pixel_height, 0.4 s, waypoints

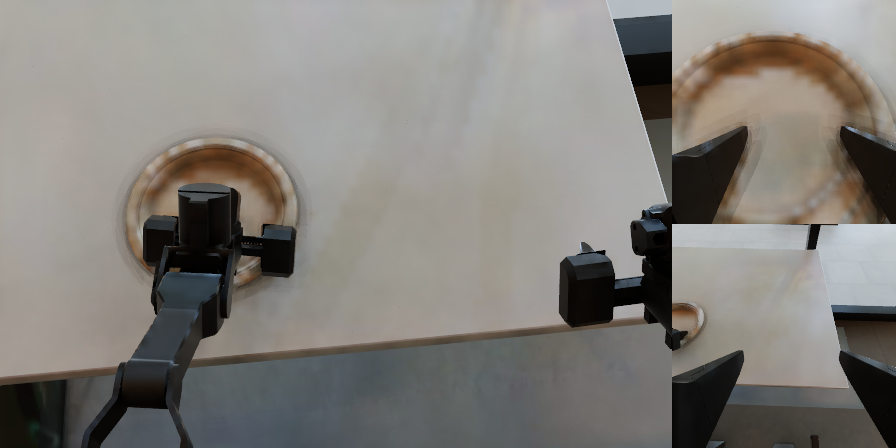R 285 736 323, -10 65 75, 99 0 13, 86. L -142 1003 465, 3 73 68, 100 3 -8, 86. Camera 1021, 0 90 43, 100 0 0

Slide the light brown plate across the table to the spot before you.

R632247285500500500500 L249233015499500499500
